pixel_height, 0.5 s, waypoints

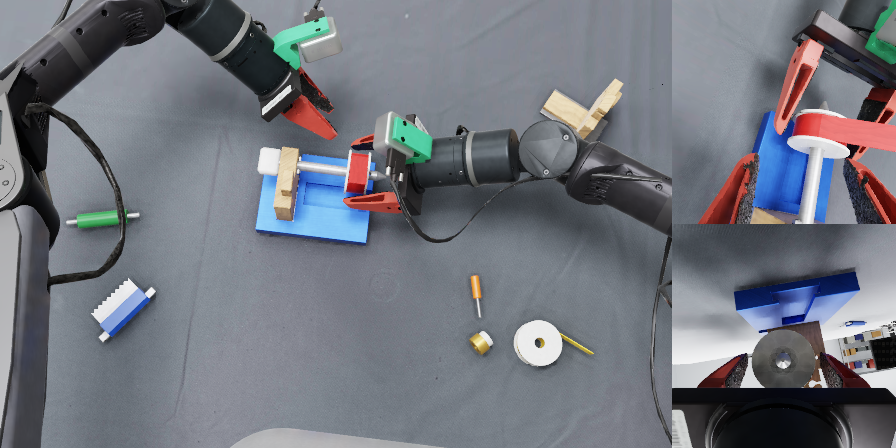R 27 855 257, -89 45 5, -13 -17 -98, 71. L -15 807 309, 67 66 -36, 11 -56 -82, 46. Camera 921, 0 97 22, 100 0 0

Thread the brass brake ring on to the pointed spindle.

R386174079500499499501 L319117115501500500501
